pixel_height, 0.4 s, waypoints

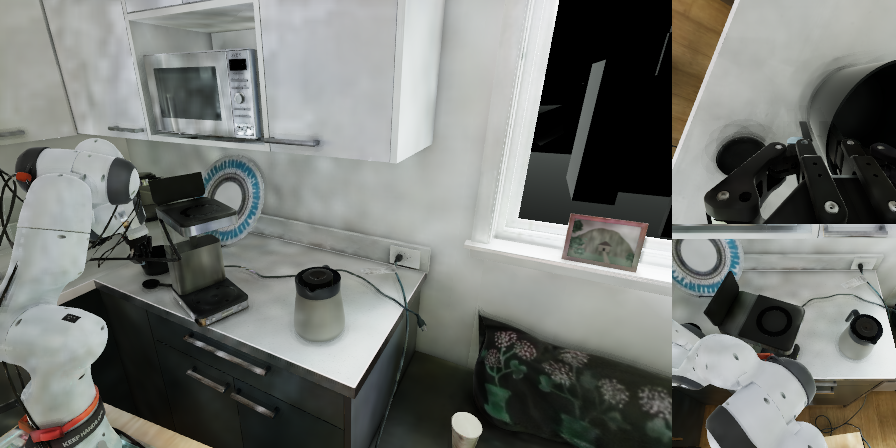R -731 628 1196, -1 97 23, 4 -23 97, 20. Camera 693, -1 37 93, 100 1 0

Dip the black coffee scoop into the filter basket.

R143255101502499501501
